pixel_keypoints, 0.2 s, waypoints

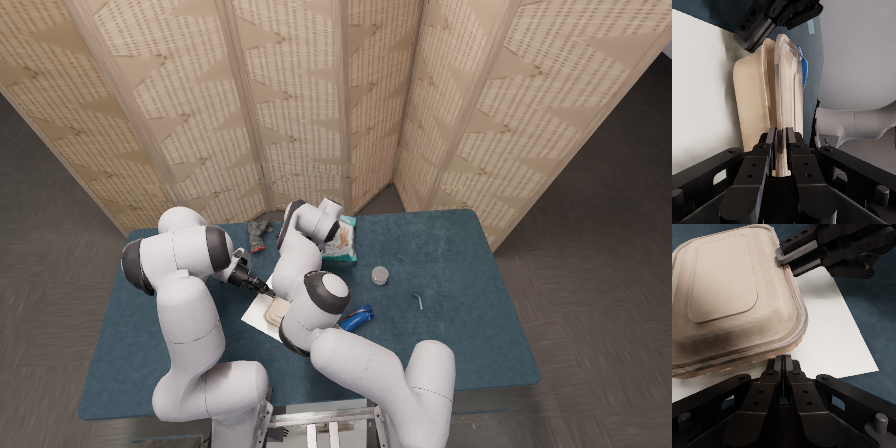R -150 202 1301, -44 85 28, -79 -52 34, 1. L -229 247 1228, 87 49 9, 29 -35 -89, 9. Camera 1223, 1 -57 -82

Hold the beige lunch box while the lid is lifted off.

R475541501463582501460580499 L404578495436600501435601494
